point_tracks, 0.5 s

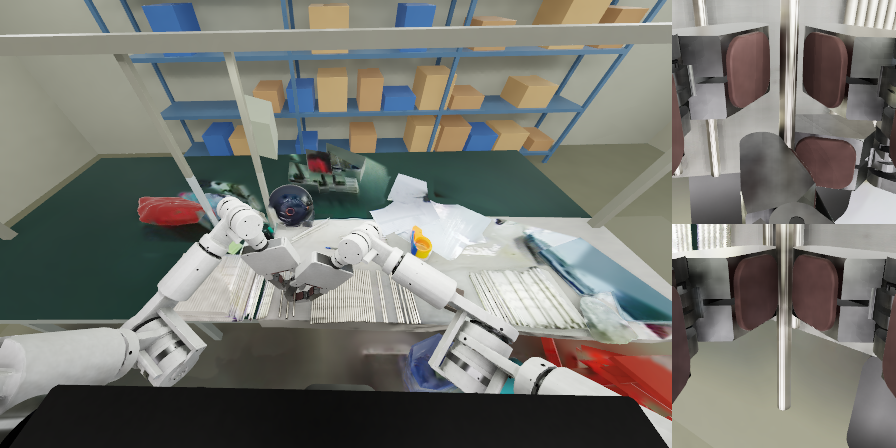R -163 282 870, -57 58 59, 82 38 42, 15. L -153 253 914, 27 66 71, 96 -21 -17, 20. Base. Camera 886, -1 -69 -73
0: (308.9, 284.9, 0.800)
1: (289.1, 297.1, 0.863)
2: (297.3, 299.3, 0.877)
10: (284.9, 272.0, 0.829)
11: (302.4, 286.4, 0.910)
12: (293.0, 288.1, 0.917)
base: (0.000, 0.000, 0.000)

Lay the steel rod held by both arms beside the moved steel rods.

0: (308.6, 284.9, 0.799)
1: (288.8, 297.1, 0.862)
2: (297.0, 299.3, 0.877)
10: (284.0, 271.5, 0.822)
11: (301.5, 286.2, 0.903)
12: (292.4, 287.7, 0.909)
